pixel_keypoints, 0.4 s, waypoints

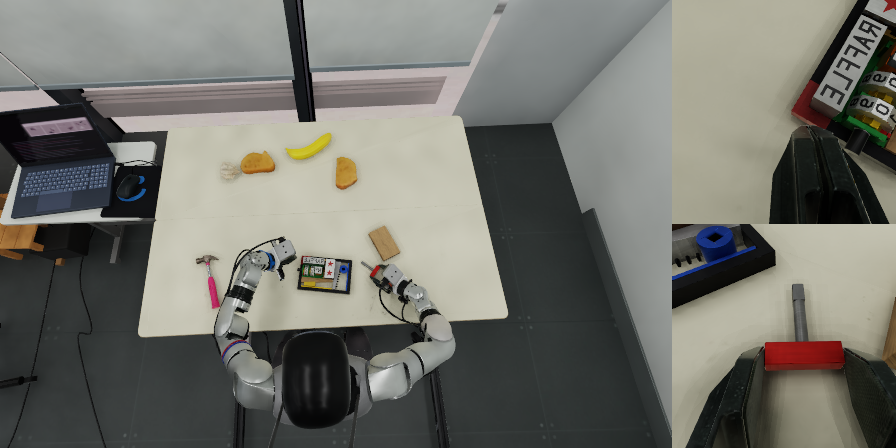R 135 160 1105, -67 -34 66, 63 -73 27, 44. L -135 109 1077, 60 -2 80, 44 84 -31, 0. Camera 1104, 0 -35 -94

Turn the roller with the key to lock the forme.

R570599500536584502545566499 L430556500
